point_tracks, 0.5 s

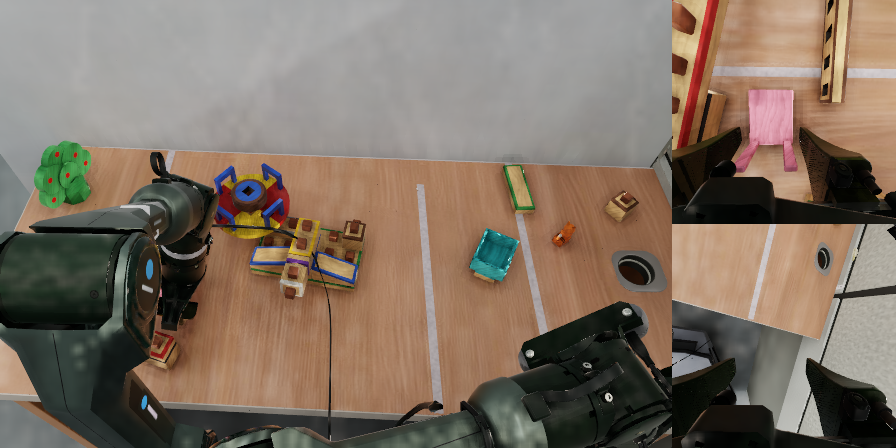R 298 207 551, 46 42 78, 85 -46 -25, 85. L -224 101 774, -25 56 79, 4 -81 59, 73. Camera 712, 0 -58 -81
0: (619.9, 407.3, 0.457)
1: (575.3, 443.2, 0.564)
2: (676.3, 405.7, 0.538)
10: (183.0, 250.3, 0.679)
11: (187.7, 265.9, 0.802)
12: (174.2, 323.0, 0.747)

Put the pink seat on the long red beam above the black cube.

0: (619.8, 407.1, 0.457)
1: (575.0, 443.1, 0.564)
2: (676.6, 405.4, 0.538)
10: (180.2, 250.8, 0.681)
11: (180.9, 281.7, 0.787)
12: (175.3, 305.2, 0.765)
